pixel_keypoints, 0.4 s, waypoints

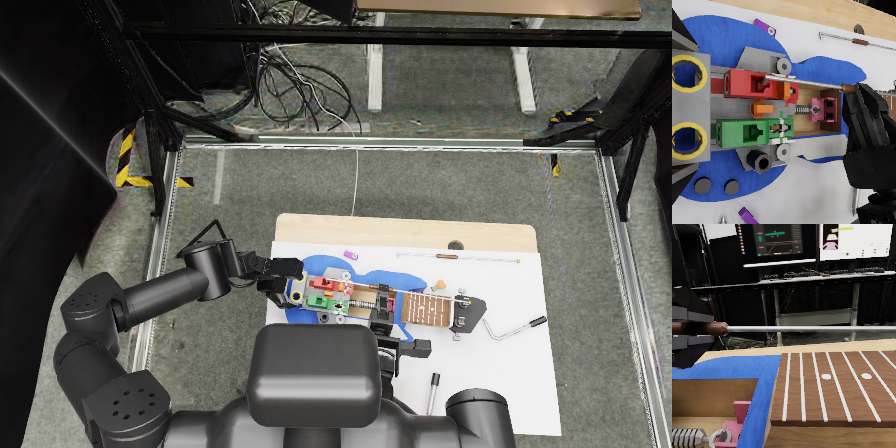R 122 177 1253, 13 -73 67, -11 66 74, 12. L -100 168 1262, 59 36 72, -14 93 -35, 88. Camera 1364, 2 -36 -93

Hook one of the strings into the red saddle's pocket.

R541663506544601510543607503 L431575500460613506465576494
